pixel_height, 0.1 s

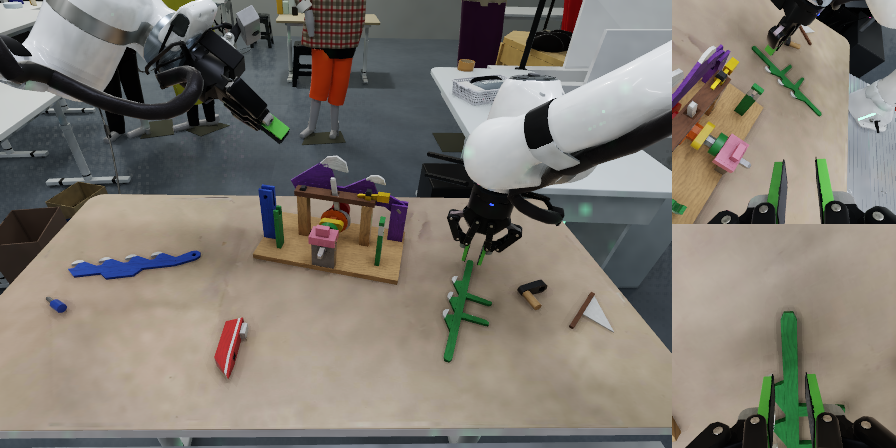R 287 498 559, -1 100 0, 91 1 -41, 26. L -88 251 573, 80 56 -22, 19 -58 -79, 25. Camera 557, 1 61 80, 100 -2 0

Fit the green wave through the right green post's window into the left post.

R473255058500500500501 L279131312493495508499
